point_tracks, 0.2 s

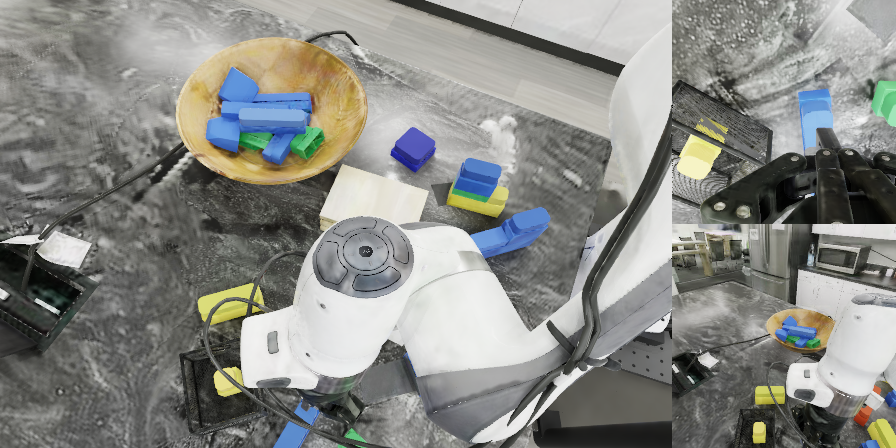R -35 233 570, -17 61 77, 79 55 -27, 0. Camera 697, 1 -45 -89
0: (322.3, 367.8, 0.477)
1: (303.7, 395.0, 0.573)
2: (315.5, 405.2, 0.567)

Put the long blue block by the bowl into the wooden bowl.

0: (315.7, 376.3, 0.471)
1: (287.8, 391.5, 0.573)
2: (323.2, 422.0, 0.557)
